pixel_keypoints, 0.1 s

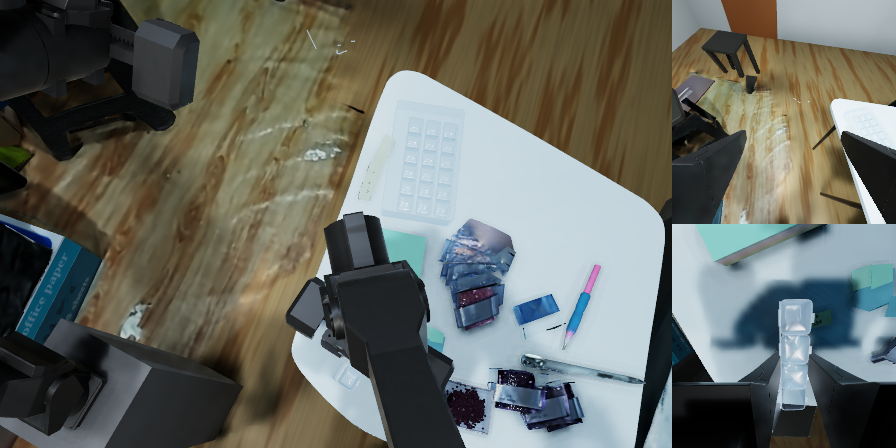R 36 158 645, 1 36 93, 85 49 -20, 21. L -178 -184 486, 32 -45 84, 91 38 -15, 86. Camera 683, 0 -33 -94

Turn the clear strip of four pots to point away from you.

R534666503507671506550710499
